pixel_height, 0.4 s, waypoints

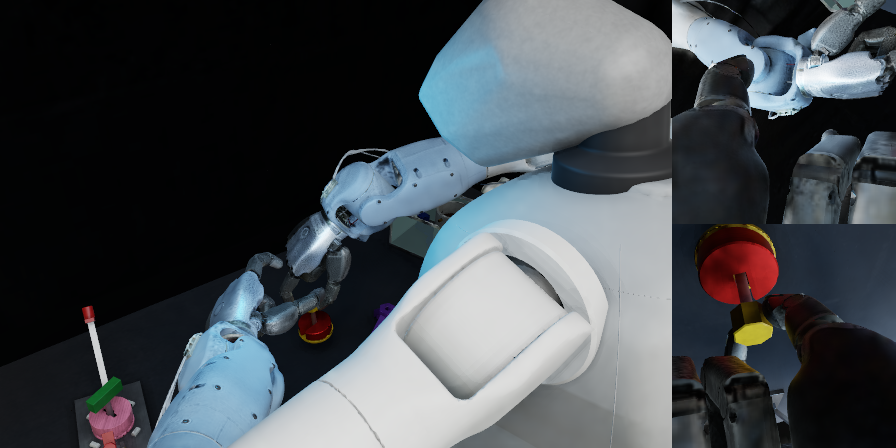R -43 704 817, 4 99 -11, 98 -6 -19, 21, tips -52 -78 196, -48 -106 197, -27 -76 98, -7 -80 92, 11 -87 83. L -59 565 696, 62 39 68, -72 -4 69, 75, tips -59 54 199, -59 143 200, -22 76 100, -3 78 94, 16 85 83. Camera 797, 0 55 84, 100 0 0

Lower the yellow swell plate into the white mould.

R359226201503523497484t500500500i500500500m500500500l500500500 L295287231500500500503t500501500i500499500m500500500r500500500l500500500
